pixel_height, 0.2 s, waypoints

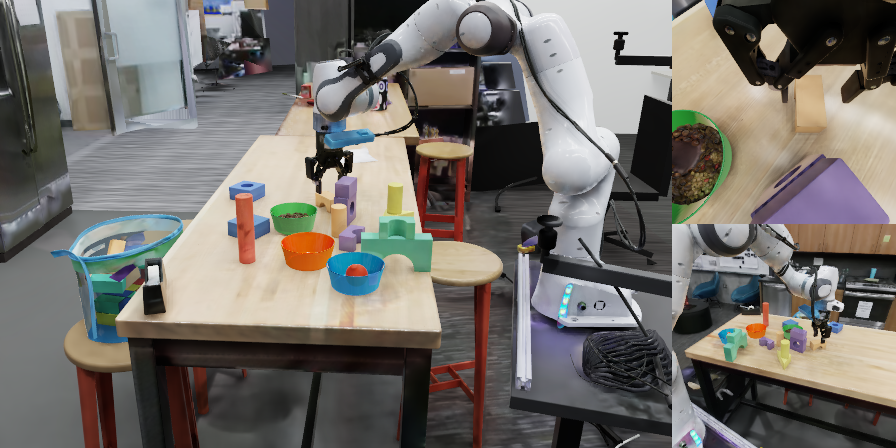R -16 513 1583, 0 100 0, 83 0 56, 69. Camera 569, 0 36 93, 100 0 0

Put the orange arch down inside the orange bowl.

R329191049500499500499
